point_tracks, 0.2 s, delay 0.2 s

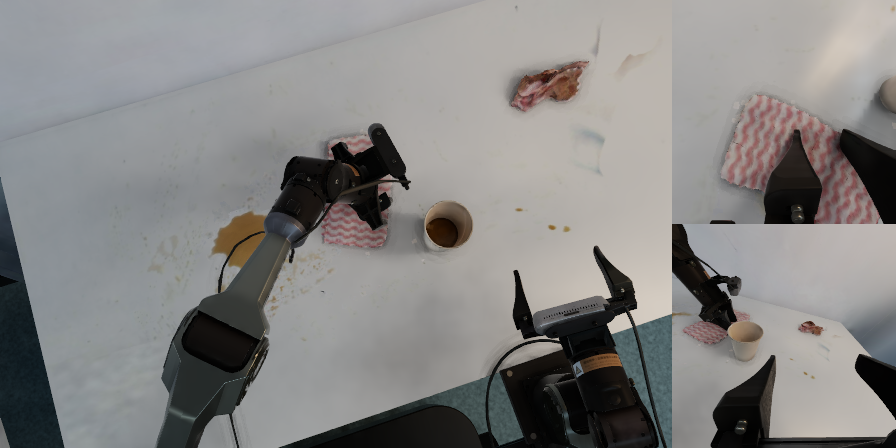R 298 60 867, -14 -82 55, 92 -31 -22, 100. L 67 -57 1037, 45 1 89, 43 87 -23, 45. Camera 1010, 0 -25 -97
0: (590.2, 351.6, 0.801)
1: (514.0, 281.5, 0.880)
2: (603.2, 255.0, 0.854)
10: (345.0, 183.4, 0.930)
11: (387.1, 205.9, 1.030)
12: (369.0, 171.2, 1.045)

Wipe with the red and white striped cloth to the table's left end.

10: (318.5, 197.9, 0.924)
11: (360.2, 219.8, 1.026)
12: (341.5, 185.9, 1.041)
